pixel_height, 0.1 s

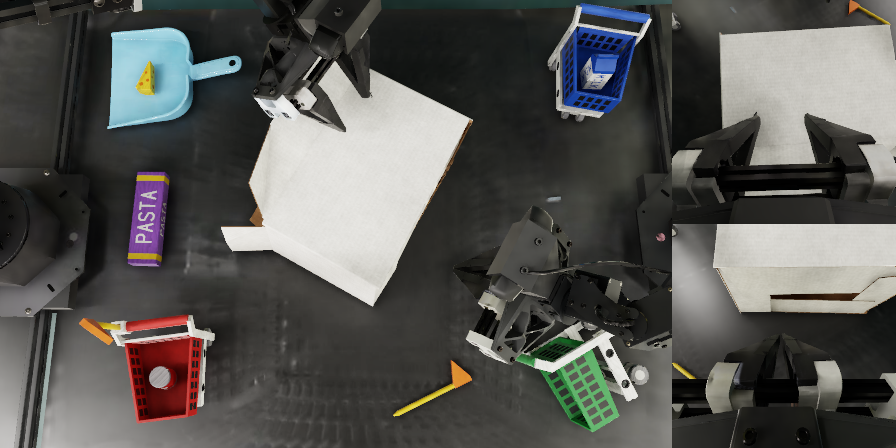R 132 682 110, -62 70 35, 50 1 87, 0. L -2 623 297, 51 78 -37, -54 -6 -84, 46. Camera 802, -3 97 24, 100 3 0

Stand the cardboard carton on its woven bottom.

R468274117500499499500 L333077172491499490496
